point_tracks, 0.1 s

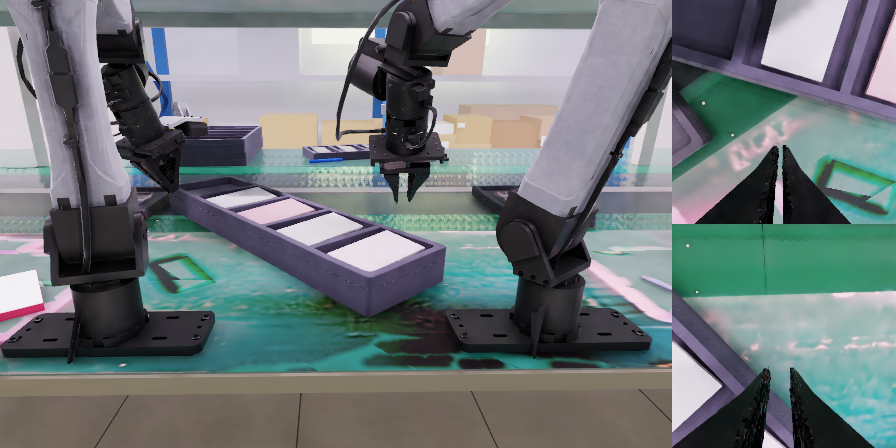R 104 -47 669, 6 74 67, 100 -4 -5, 19. L -278 -66 721, 20 79 58, 83 18 -53, 7. Camera 263, 0 -95 -32
0: (406.6, 125.4, 0.589)
1: (390.2, 194.4, 0.670)
2: (415.2, 193.4, 0.669)
10: (137.6, 118.6, 0.651)
11: (175.8, 186.0, 0.714)
12: (166.0, 183.8, 0.728)

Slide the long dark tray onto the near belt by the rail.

0: (398.9, 121.6, 0.560)
1: (391.6, 194.4, 0.641)
2: (413.6, 193.1, 0.636)
10: (147.8, 119.6, 0.624)
11: (186.4, 190.7, 0.683)
12: (177.1, 188.4, 0.698)
